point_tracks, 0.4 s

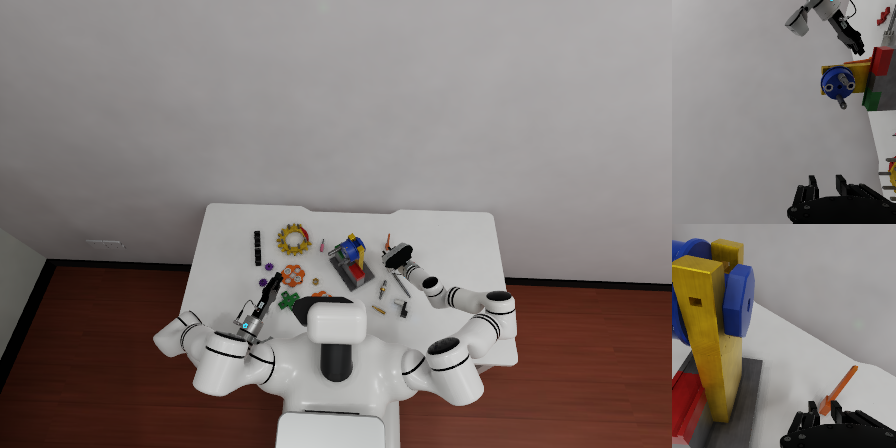R 188 100 1429, -30 -28 91, 81 -59 8, 20. L -177 167 1217, 43 -82 37, 4 43 90, 27. Camera 1373, -2 -50 -87
0: (402.7, 264.2, 1.320)
1: (383.4, 254.9, 1.428)
2: (392.2, 248.4, 1.431)
10: (259.1, 313.5, 1.172)
11: (279.9, 280.4, 1.238)
12: (277.2, 275.7, 1.196)

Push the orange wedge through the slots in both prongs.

0: (402.0, 266.9, 1.342)
1: (385.1, 255.2, 1.451)
2: (394.8, 251.4, 1.455)
10: (259.1, 313.5, 1.172)
11: (279.9, 280.5, 1.238)
12: (277.2, 275.7, 1.196)
